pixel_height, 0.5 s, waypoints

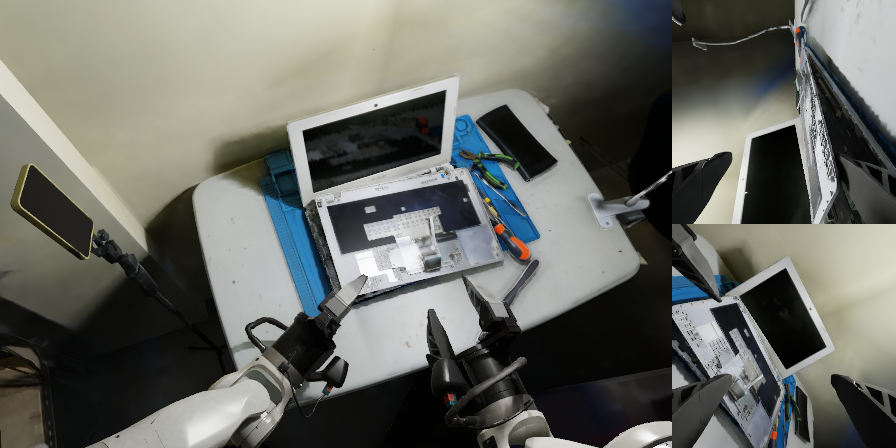R 161 678 196, -26 27 93, 41 -84 36, 82. L 30 776 246, 67 5 74, -12 99 3, 82. Camera 860, 0 91 42, 100 0 0

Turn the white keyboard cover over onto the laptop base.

R452301182500500500500 L356281083495499511418
